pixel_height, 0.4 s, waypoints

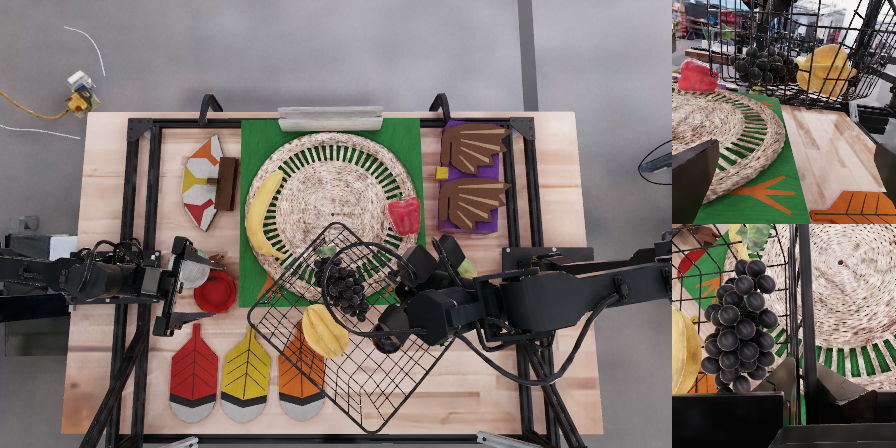R 99 653 -3, -55 81 20, 64 25 73, 2. L -222 727 -27, 99 3 -11, -10 -15 -98, 80. Camera 920, 1 99 13, 100 -1 0

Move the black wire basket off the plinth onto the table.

R399327232500442504498 L214290193500500500500
